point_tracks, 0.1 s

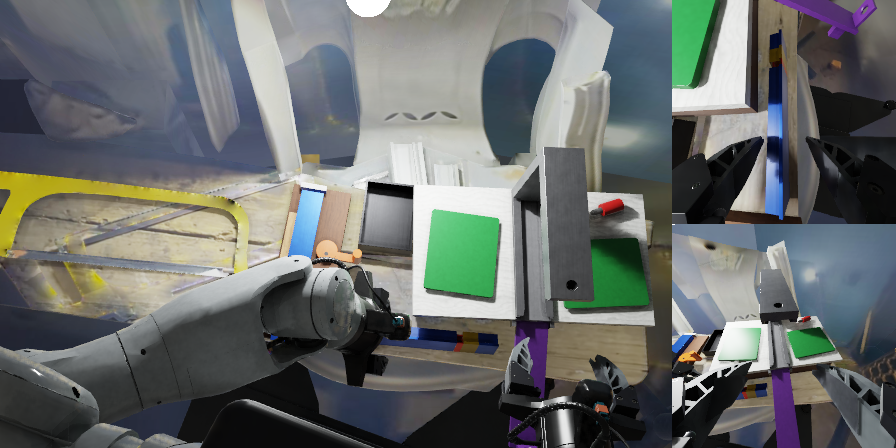R 263 157 784, 17 -59 79, 98 20 -7, 79. L 69 163 957, 42 31 86, -11 95 -29, 53. Camera 992, 0 -29 -96
0: (571.8, 445.6, 0.689)
1: (518.9, 349.6, 0.788)
2: (603.5, 367.3, 0.781)
10: (350.5, 323.4, 0.854)
11: (382.0, 364.1, 0.946)
12: (386.3, 313.2, 0.967)

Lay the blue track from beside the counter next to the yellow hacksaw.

10: (352.2, 323.5, 0.857)
11: (384.7, 349.6, 0.955)
12: (386.6, 327.2, 0.964)
